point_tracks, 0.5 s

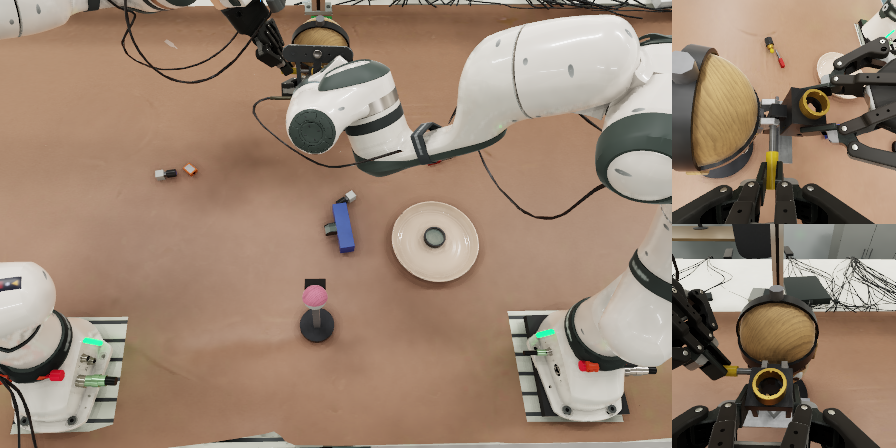R -36 -298 1031, 0 -48 88, 100 2 1, 44. L -106 -334 1055, 49 56 67, -1 77 -64, 13. Camera 1072, 1 -42 -91
0: (316.6, 95.1, 0.925)
1: (303.4, 80.5, 1.030)
2: (334.1, 81.1, 1.031)
10: (252.6, 20.4, 0.975)
11: (285.9, 71.8, 1.045)
12: (287.0, 63.2, 1.066)

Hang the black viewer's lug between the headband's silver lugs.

0: (316.3, 94.8, 0.928)
1: (313.0, 81.0, 1.034)
2: (324.0, 81.1, 1.034)
10: (264.8, 21.0, 0.976)
11: (297.7, 70.5, 1.049)
12: (298.2, 65.1, 1.062)
